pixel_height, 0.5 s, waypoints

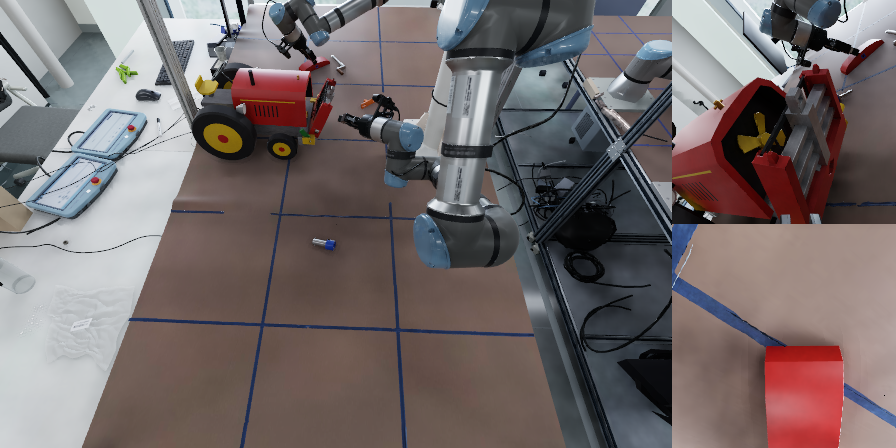R -128 964 1656, 40 87 30, -59 0 81, 61. L 22 786 974, -64 34 69, 68 67 30, 16. Camera 1009, 0 83 56, 100 0 0

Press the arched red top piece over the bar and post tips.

R314063024500500500499 L343120222500500500501
